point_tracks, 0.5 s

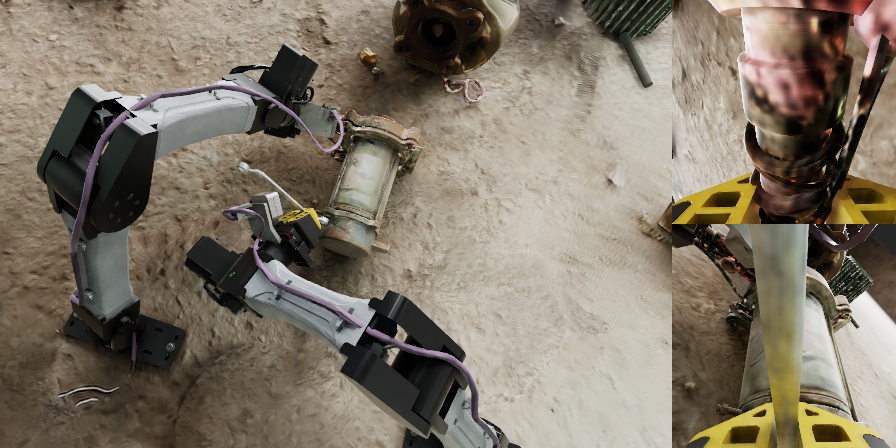R -48 -16 681, 51 -69 51, 73 3 -68, 8. L -87 -235 812, 10 -26 96, -23 93 28, 27. Camera 747, 9 -39 -91
0: (267.4, 266.5, 0.619)
1: (302.9, 214.9, 0.690)
2: (313.9, 215.1, 0.671)
10: (280.6, 110.0, 0.697)
11: (292.1, 122.6, 0.818)
12: (296.6, 99.8, 0.805)

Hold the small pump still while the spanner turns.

0: (268.9, 266.3, 0.621)
1: (305.8, 214.9, 0.690)
2: (313.6, 215.0, 0.676)
10: (280.6, 109.9, 0.696)
11: (293.4, 116.1, 0.814)
12: (295.4, 106.4, 0.809)
